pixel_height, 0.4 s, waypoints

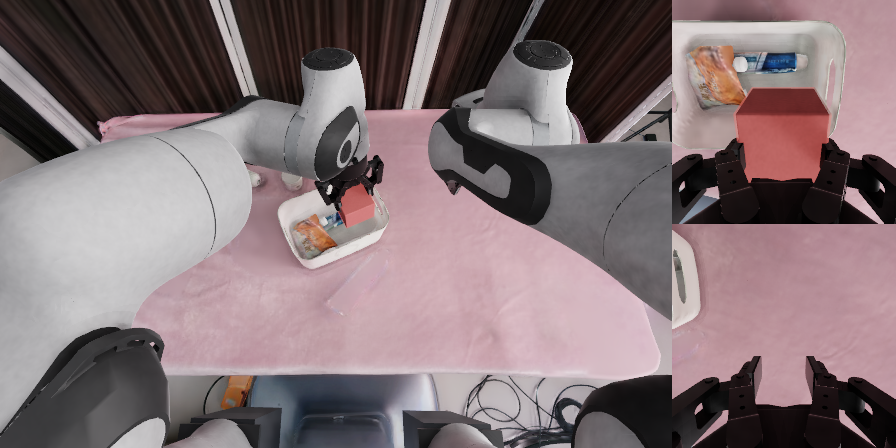R 247 664 376, 0 100 0, 92 0 39, 40. L 14 673 348, 11 98 -14, 91 -5 40, 56. Camera 866, -3 92 40, 100 3 0

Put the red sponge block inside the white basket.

R465183202 L353212132500500500460
